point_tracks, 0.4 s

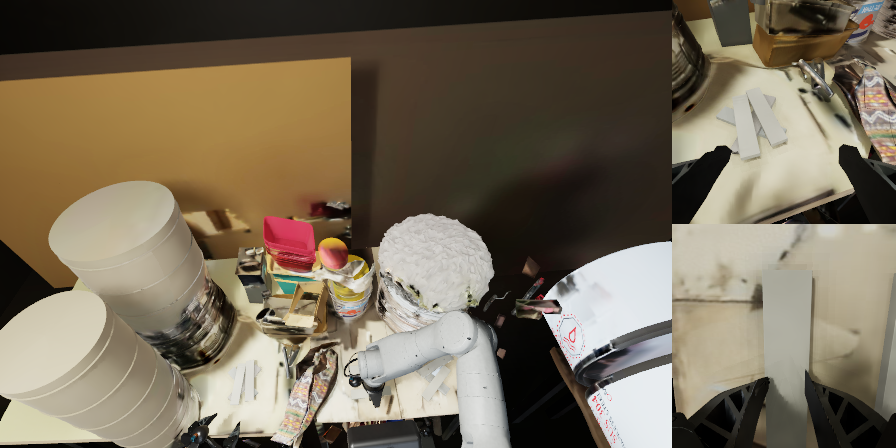R 126 592 1181, 4 70 71, -8 -71 70, 29. L -326 580 992, 25 -15 96, 96 18 -22, 82. Camera 1275, -3 -70 -71
0: (373.0, 379.8, 1.095)
1: (372.8, 399.7, 1.164)
2: (370.6, 385.0, 1.198)
10: (199.9, 452.7, 0.877)
11: (241.2, 425.6, 0.980)
12: (210.6, 414.9, 1.003)

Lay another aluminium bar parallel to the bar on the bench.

0: (373.0, 379.5, 1.096)
1: (373.3, 402.2, 1.158)
2: (370.2, 382.2, 1.205)
